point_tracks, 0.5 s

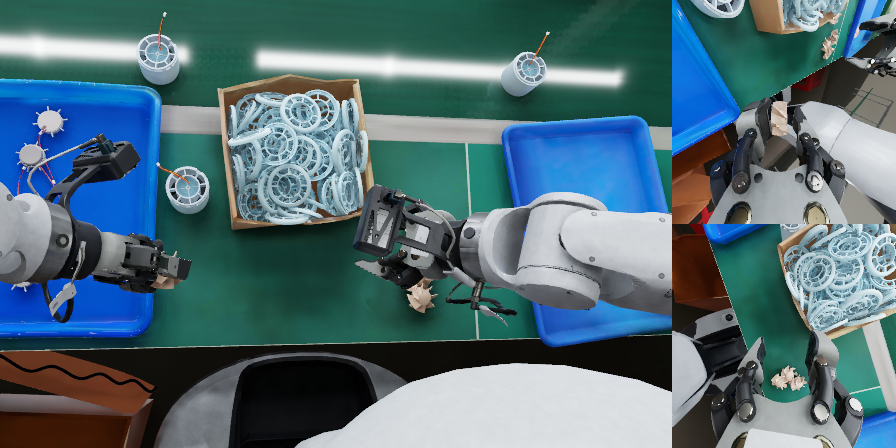R 41 22 764, -75 -2 66, 27 -92 28, 57. L -189 50 695, 51 21 83, 86 -5 -51, 28. Camera 863, 19 -19 -96
0: (453.4, 245.4, 0.684)
1: (361.1, 270.6, 0.753)
2: (376.8, 213.0, 0.774)
10: (77.7, 250.3, 0.594)
11: (184.8, 267.9, 0.682)
12: (154.4, 268.6, 0.707)

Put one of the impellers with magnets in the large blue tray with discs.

0: (471.5, 237.6, 0.704)
1: (385.4, 258.3, 0.785)
2: (408.3, 206.6, 0.808)
10: (31.5, 263.5, 0.605)
11: (123.7, 279.1, 0.709)
12: (110.2, 278.9, 0.717)
